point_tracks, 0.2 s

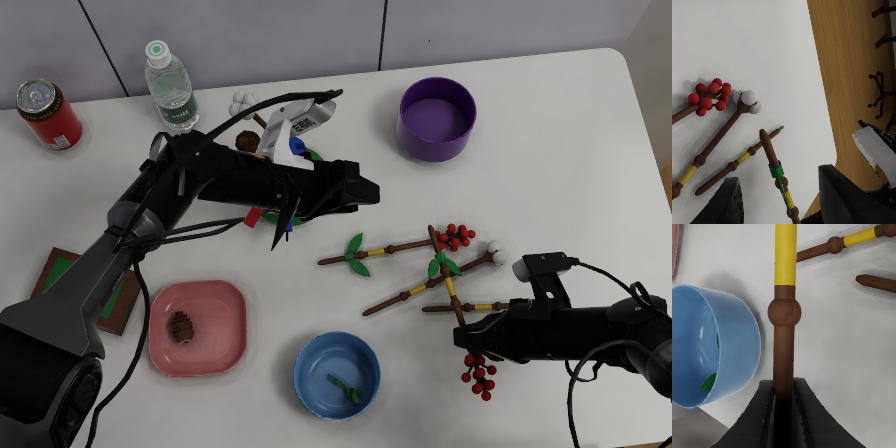R 158 136 917, -69 12 71, 72 1 69, 7. L 27 -32 886, 81 11 57, 58 -20 -79, 37. Camera 1018, 0 -35 -94
0: (553.6, 333.3, 0.831)
1: (458.8, 336.2, 0.907)
2: (472.1, 334.1, 0.926)
10: (271.5, 182.5, 0.818)
11: (374.0, 191.1, 0.864)
12: (345.0, 202.2, 0.909)

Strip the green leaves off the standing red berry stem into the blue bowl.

0: (550.7, 359.0, 0.826)
1: (455.6, 357.5, 0.902)
2: (465.2, 356.4, 0.916)
10: (303.2, 202.1, 0.824)
11: (401.5, 214.2, 0.873)
12: (370.9, 227.5, 0.915)
